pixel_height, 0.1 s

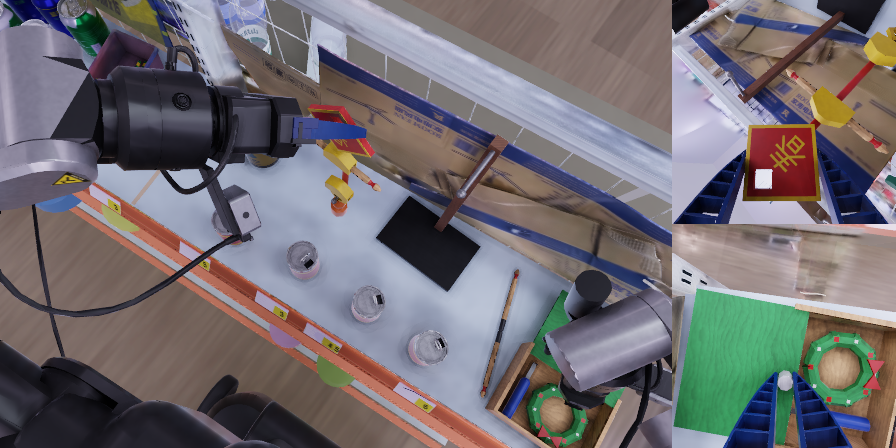R 373 786 1, 32 94 -13, -39 0 -92, 15. L 2 479 257, 84 49 22, -54 71 45, 65. Camera 843, 0 96 29, 100 0 0

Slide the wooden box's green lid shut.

R576375057500500500494 L337127364500500500459
